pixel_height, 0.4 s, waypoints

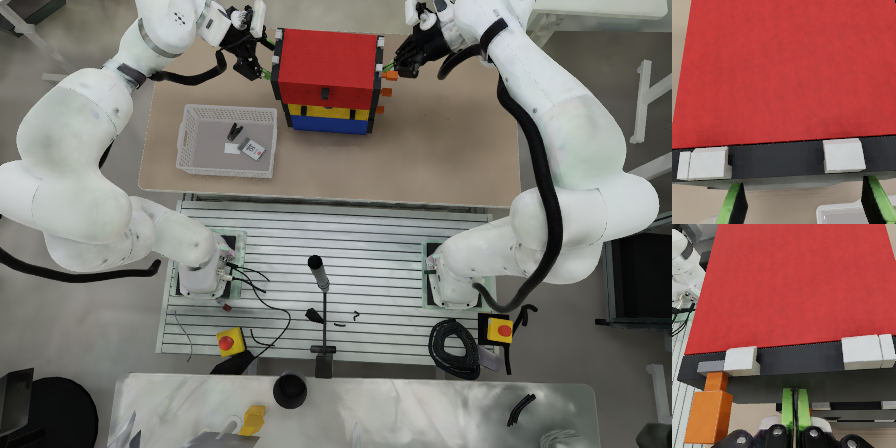R 128 878 595, -77 64 -10, 9 26 96, 1. L -163 883 619, 65 76 -5, -9 0 -100, 77. Camera 1164, 0 98 22, 100 0 0

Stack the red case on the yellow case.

R382071292500500502499 L280065286499500497499
